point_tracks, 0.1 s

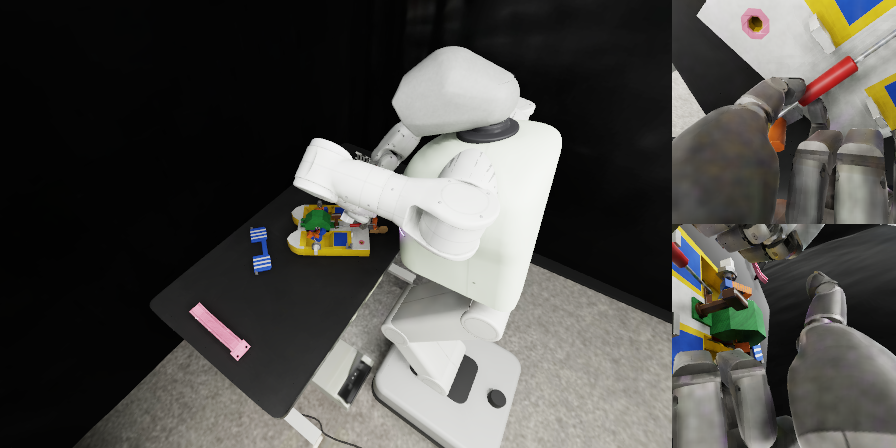R 54 -103 1168, -33 74 -59, 45 -43 -78, 92, tips -62 -46 199, -62 -158 197, -24 -79 96, -4 -83 91, 16 -88 80. L 99 3 1162, -15 69 70, -4 -72 70, 10, tips -40 85 192, -41 103 193, -25 76 100, -5 79 94, 14 83 85. Camera 935, 0 -67 -74
0: (358.6, 177.5, 1.239)
1: (343.2, 204.5, 1.212)
2: (357.2, 189.9, 1.124)
3: (-0.062, -0.046, 0.199)
4: (-0.062, -0.158, 0.197)
5: (-0.024, -0.079, 0.096)
6: (-0.004, -0.083, 0.091)
7: (0.016, -0.088, 0.080)
10: (368.8, 201.7, 1.078)
11: (361.2, 222.1, 1.173)
12: (362.0, 227.7, 1.152)
13: (-0.040, 0.085, 0.192)
14: (-0.041, 0.103, 0.193)
15: (-0.025, 0.076, 0.100)
16: (-0.005, 0.079, 0.094)
17: (0.014, 0.083, 0.085)

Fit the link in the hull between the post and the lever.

0: (358.6, 177.5, 1.240)
1: (343.0, 204.7, 1.213)
2: (357.3, 189.7, 1.123)
10: (369.2, 201.9, 1.079)
11: (361.5, 223.4, 1.170)
12: (361.9, 227.1, 1.156)
13: (-0.040, 0.084, 0.193)
14: (-0.041, 0.102, 0.193)
